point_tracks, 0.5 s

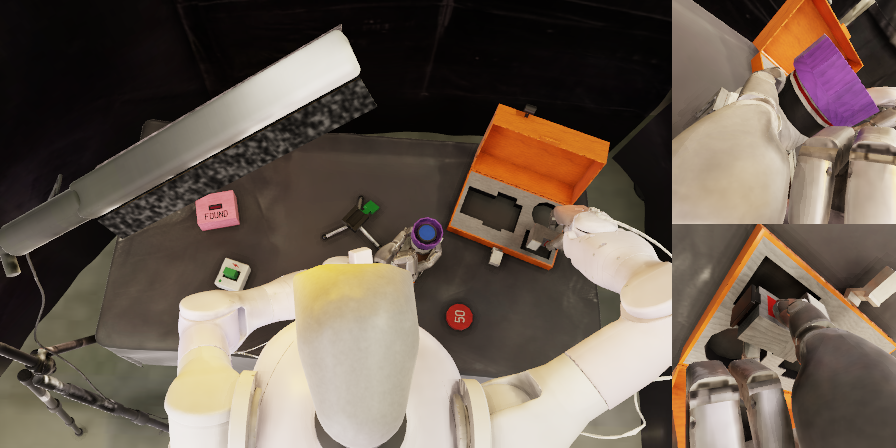R 515 33 1266, -2 49 87, -40 80 -45, 28, tips -38 -84 196, -36 -120 196, -18 -80 97, 2 -80 89, 20 -86 80. L 202 31 1234, 52 -85 1, 84 51 -19, 53, tips -45 73 198, -44 139 199, -16 78 99, 5 79 94, 23 83 83. Camera 1272, -1 -34 -94
0: (571.7, 212.5, 1.161)
1: (553.5, 229.7, 1.276)
2: (549.1, 246.0, 1.255)
3: (-0.038, -0.084, 0.196)
4: (-0.036, -0.120, 0.196)
5: (-0.018, -0.080, 0.097)
6: (0.002, -0.080, 0.089)
7: (0.020, -0.086, 0.080)
10: (395.9, 281.1, 1.232)
11: (436.3, 245.3, 1.226)
12: (409.0, 229.2, 1.241)
13: (-0.045, 0.073, 0.198)
14: (-0.044, 0.139, 0.199)
15: (-0.016, 0.078, 0.099)
16: (0.005, 0.079, 0.094)
17: (0.023, 0.083, 0.083)

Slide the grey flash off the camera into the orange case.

0: (566.4, 213.8, 1.179)
1: (548.0, 232.1, 1.292)
2: (544.6, 244.1, 1.276)
3: (-0.038, -0.084, 0.197)
10: (396.3, 281.9, 1.239)
11: (434.1, 244.9, 1.236)
12: (411.4, 231.6, 1.248)
13: (-0.046, 0.072, 0.199)
